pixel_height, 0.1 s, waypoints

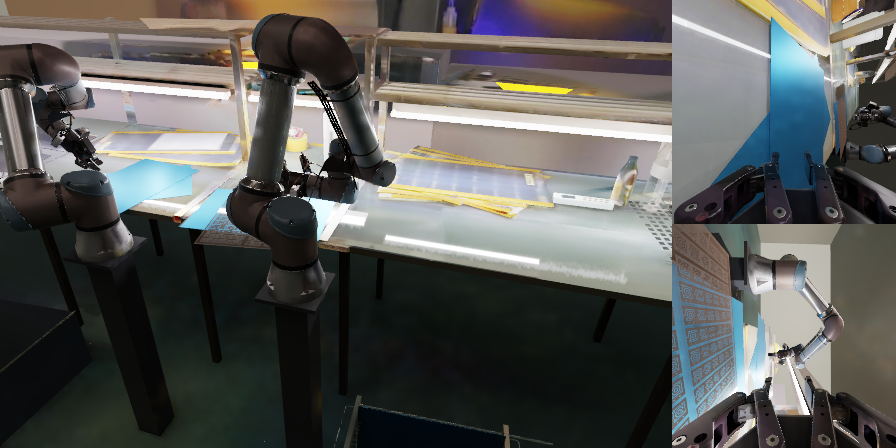R -246 614 1370, -96 -3 29, 3 -100 0, 45. L -901 691 1647, 73 58 -35, 52 -81 -25, 35. Camera 743, 0 50 87, 100 0 0

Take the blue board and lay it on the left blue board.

R259177129500500500501 L086148118497500496500
